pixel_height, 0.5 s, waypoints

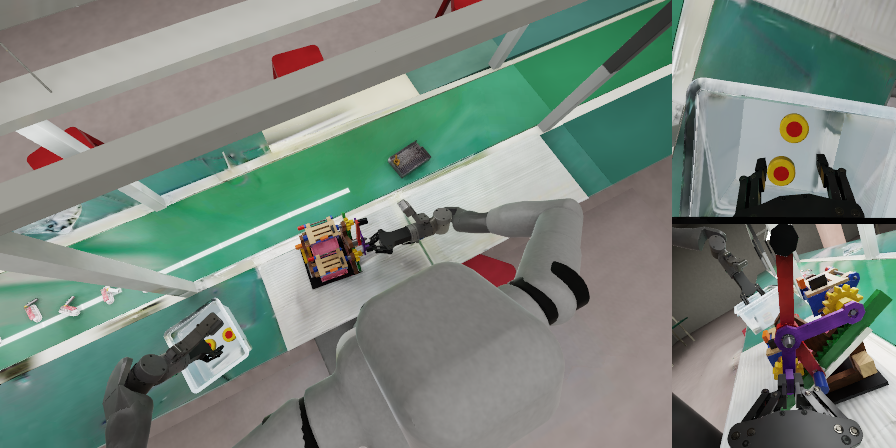R 104 914 203, -95 1 -32, -29 43 85, 8. L -359 926 -76, 17 96 21, 76 1 -65, 57. Camera 1014, 0 96 29, 100 0 0

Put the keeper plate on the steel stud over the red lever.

R366248100500500500492 L213341088500500500501
